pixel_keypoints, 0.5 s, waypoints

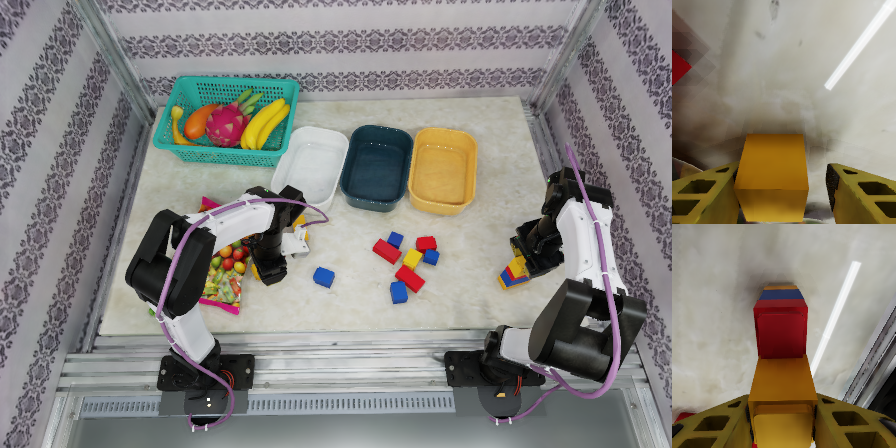R 397 81 890, 1 49 87, 29 83 -47, 31. L -165 106 992, -18 56 81, 45 77 -44, 46. Camera 939, -2 -49 -87

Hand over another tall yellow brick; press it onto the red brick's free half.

R708523513682559500687572515 L434529502438589501426550504
